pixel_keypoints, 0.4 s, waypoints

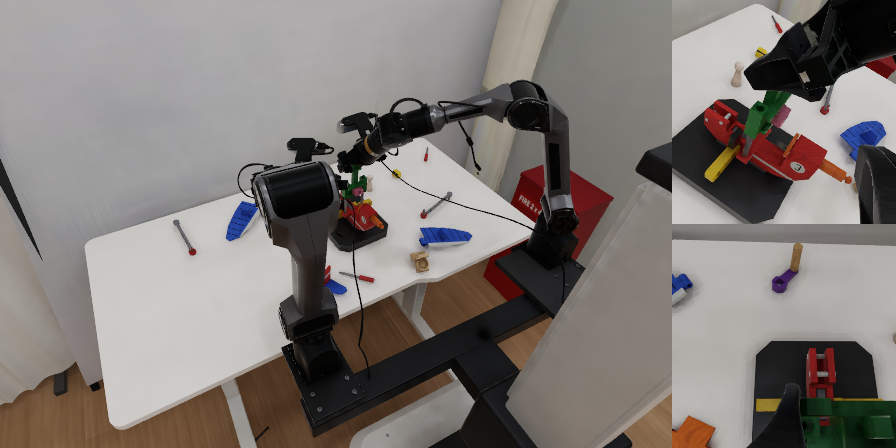R 48 -161 1070, -33 18 93, 86 -35 38, 74. L 0 -102 930, 57 -16 81, 82 14 -55, 0. Camera 840, 0 -73 -68

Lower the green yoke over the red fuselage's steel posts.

R537391508505422510531409505 L467440501504434500497433500
